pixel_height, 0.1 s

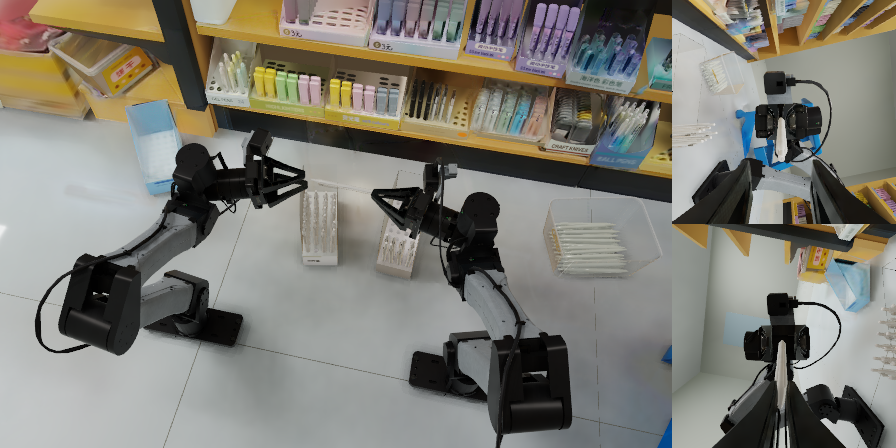R 78 824 584, -89 -5 45, 4 98 19, 8. L -68 823 619, 100 -5 4, -4 -98 -19, 39. Camera 1100, 0 84 54, 100 0 0

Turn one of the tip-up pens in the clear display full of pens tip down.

R380195278501500500492 L299180277500500500501
